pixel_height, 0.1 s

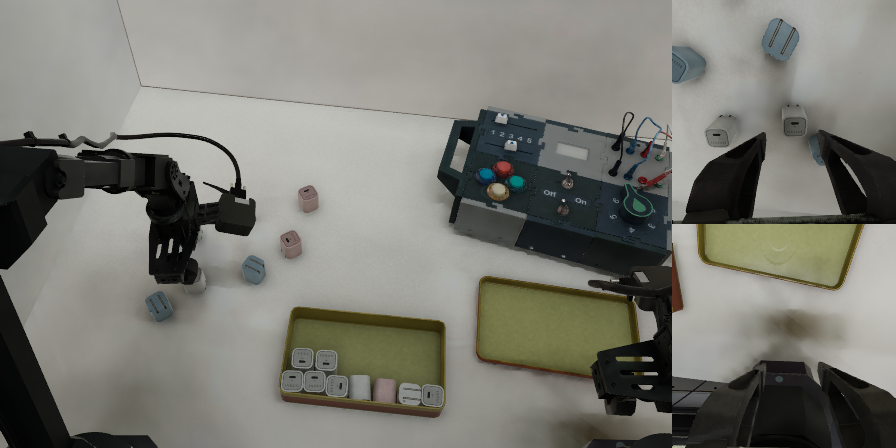R 342 677 215, 0 100 0, 100 0 1, 52. L -219 755 451, 0 100 0, 3 0 -100, 52. Camera 820, 0 82 57, 100 0 0

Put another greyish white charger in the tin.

R637406143500500500499 L189271048500497499499
